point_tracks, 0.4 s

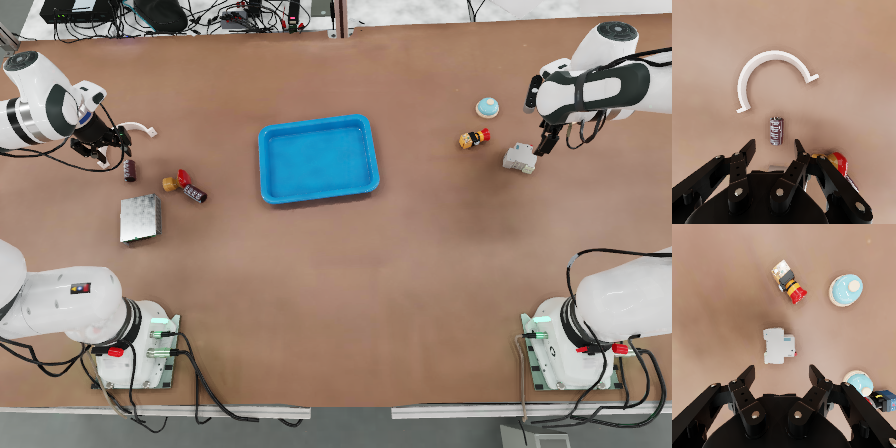R 545 -221 1068, 6 40 92, 34 -87 35, 88. L -618 -192 1131, 5 39 92, 96 -28 7, 67. Camera 1029, -6 -38 -92
0: (560.8, 111.6, 0.958)
1: (537.1, 157.4, 1.049)
2: (543.7, 125.1, 1.087)
10: (90.7, 130.2, 1.020)
11: (132.0, 151.9, 1.134)
12: (101.2, 160.2, 1.128)

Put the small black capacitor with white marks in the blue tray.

0: (558.9, 114.1, 0.965)
1: (535.7, 159.4, 1.056)
2: (541.1, 127.0, 1.094)
10: (90.8, 132.2, 1.028)
11: (132.1, 153.2, 1.141)
12: (101.9, 161.4, 1.136)
